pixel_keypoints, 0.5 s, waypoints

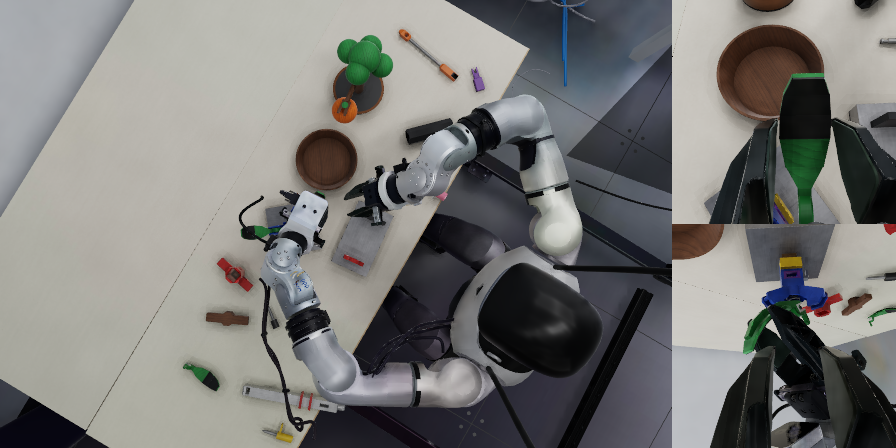R 27 -34 902, -67 20 72, 15 98 -13, 25. L -37 -37 950, 34 -62 71, 89 46 -3, 27. Camera 1083, 0 -4 -100

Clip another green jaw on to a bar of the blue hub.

R566447500513455500517488500 L448518503480455495463444494
